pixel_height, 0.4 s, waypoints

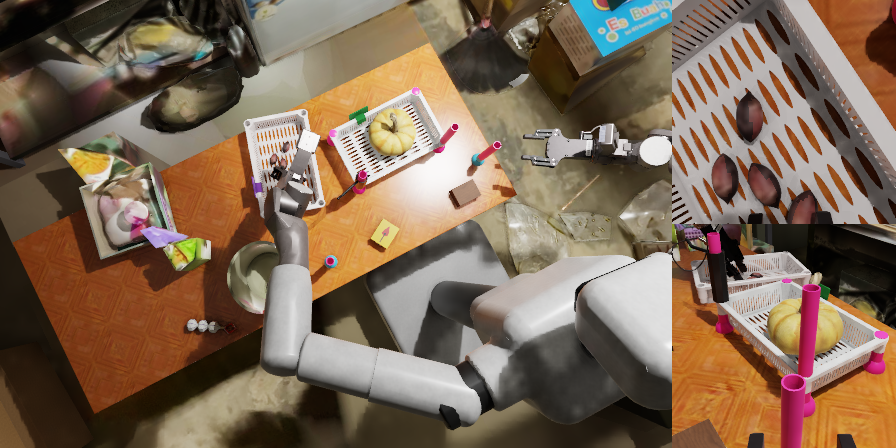R 465 1093 288, -96 26 12, 13 0 99, 43. L -129 1216 253, -10 89 44, 91 26 -32, 32. Camera 1258, 0 100 9, 100 0 0

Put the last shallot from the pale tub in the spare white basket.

R528147165500500500501 L280190114490499492500
